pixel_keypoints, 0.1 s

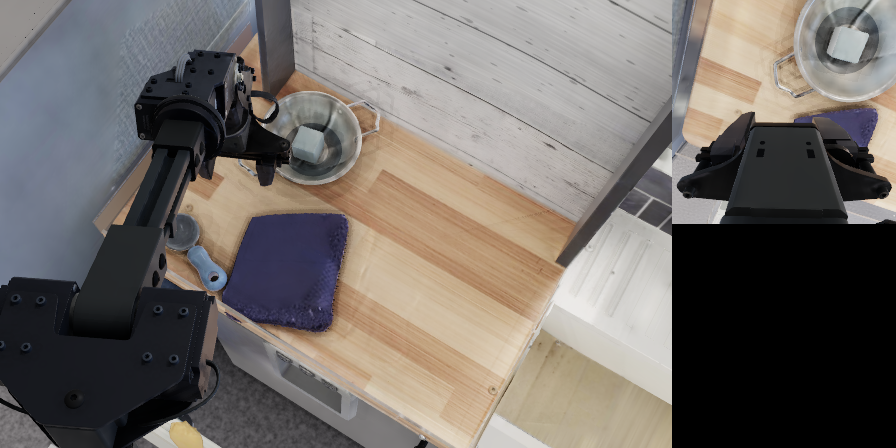R -89 -52 760, 0 36 93, 99 12 -5, 48. Camera 763, 0 -35 -94

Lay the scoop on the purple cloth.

R328364479313456480394453486
